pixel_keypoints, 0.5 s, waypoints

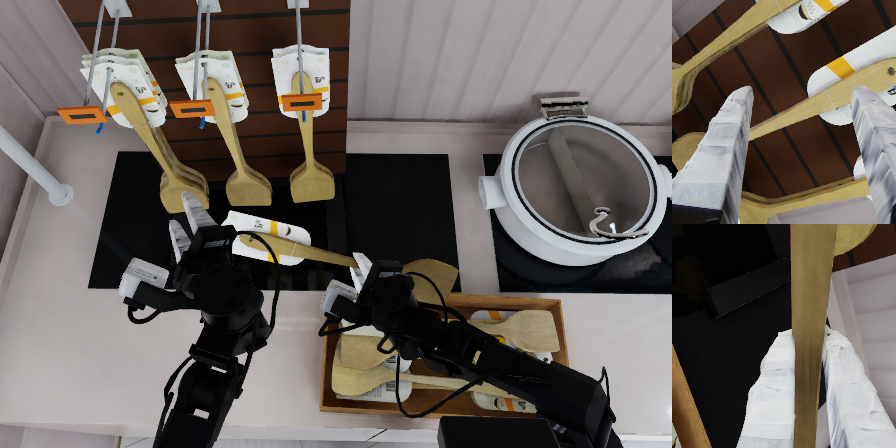R 32 68 854, -42 -52 74, 33 -85 -41, 16. L -200 -12 655, -52 -74 43, 47 -66 -58, 49. Camera 1042, 0 -42 -91

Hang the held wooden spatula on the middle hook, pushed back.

R532613480492533454499521460 L428595541403466562380524548
